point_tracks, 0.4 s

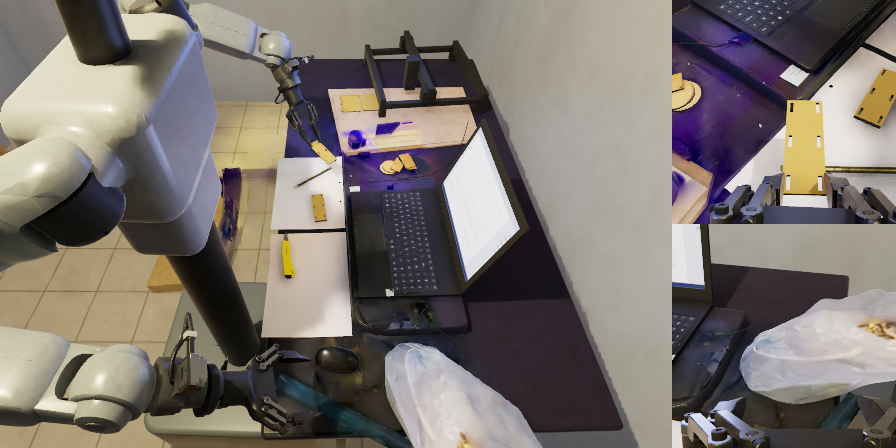R -39 274 676, 80 20 56, 24 76 -61, 89. L -68 -256 1242, 41 88 25, -79 48 -39, 35. Camera 901, 0 -63 -78
0: (247.1, 387.6, 0.609)
1: (306.6, 354.8, 0.709)
2: (319.6, 419.8, 0.642)
10: (297.5, 105.2, 1.212)
11: (307.1, 145.4, 1.231)
12: (321.3, 138.3, 1.252)

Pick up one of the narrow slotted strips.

10: (293.3, 94.2, 1.236)
11: (309.1, 131.4, 1.265)
12: (318.2, 124.7, 1.286)
